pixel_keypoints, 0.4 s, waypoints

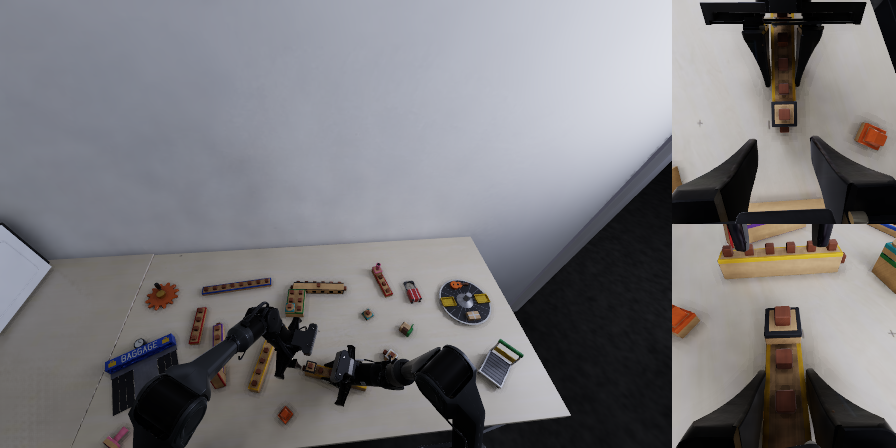R -27 457 869, -79 27 55, 25 -69 68, 31. L -106 386 826, 32 71 62, -20 70 -69, 47. Camera 971, 2 -69 -72

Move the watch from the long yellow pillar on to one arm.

R524723500490732505492712495 L458684550472730542479692545
